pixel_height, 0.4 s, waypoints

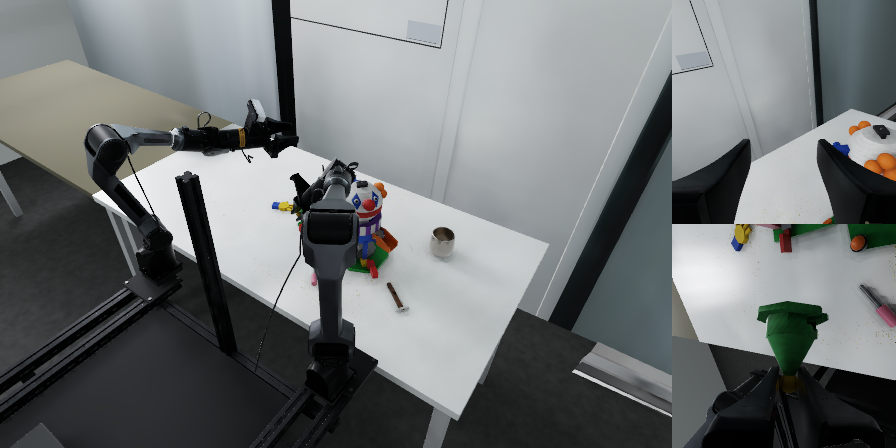R -93 728 929, -47 81 36, 51 58 -64, 14. L -124 602 1134, 91 11 40, 38 16 -91, 56. Camera 948, 0 63 77, 100 -1 0

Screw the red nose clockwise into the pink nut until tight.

R300216215500499499486 L293156299548534521499
